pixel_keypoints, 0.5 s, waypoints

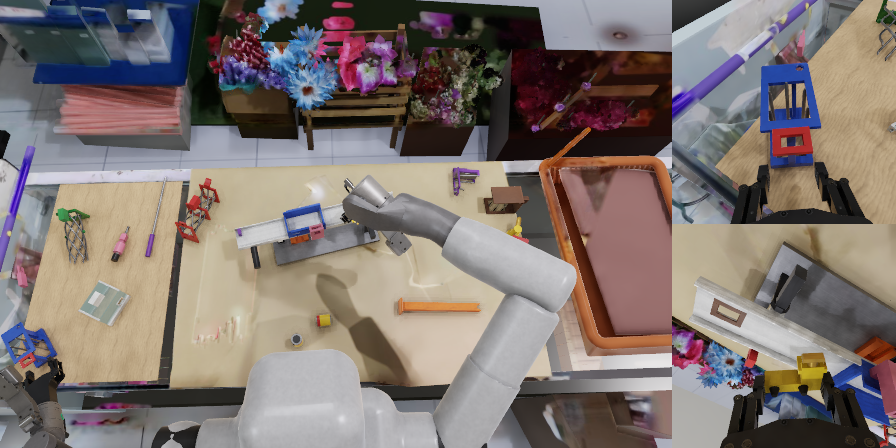R 47 -39 1088, -9 4 100, -70 71 -9, 51. L -682 334 1034, -54 -41 73, 78 -57 26, 44. Camera 1125, -1 -40 -92

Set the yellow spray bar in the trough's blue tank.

R520465501517465499508478502 L211770500221701501193731499
